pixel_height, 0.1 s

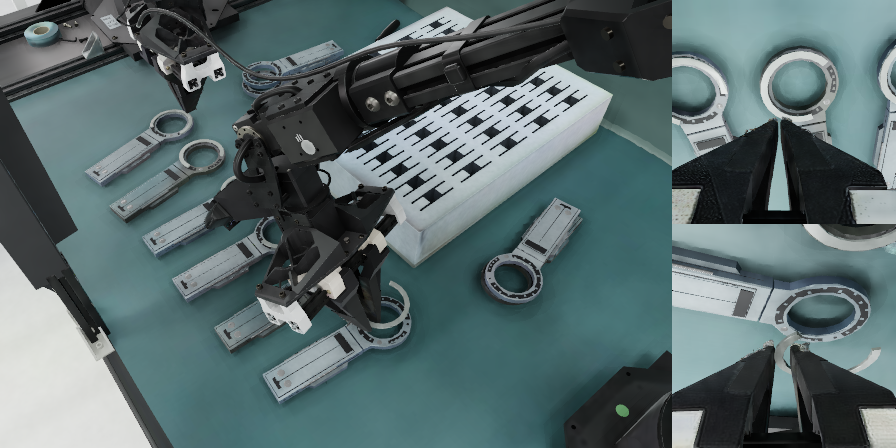R 22 466 273, 36 89 -27, 61 0 79, 6. L -182 430 548, 4 100 -5, 60 -7 -80, 0. Camera 510, -1 77 64, 100 1 0

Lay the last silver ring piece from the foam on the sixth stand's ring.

R366326029500500500494 L188102081
